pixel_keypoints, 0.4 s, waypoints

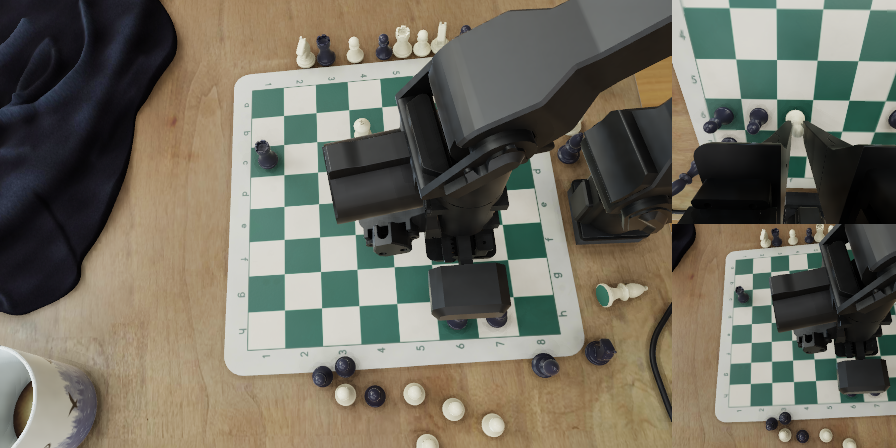R 114 12 548, 11 35 93, -4 -94 35, 9. Camera 563, -10 -34 -93

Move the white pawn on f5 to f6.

R629445504617533506615505501
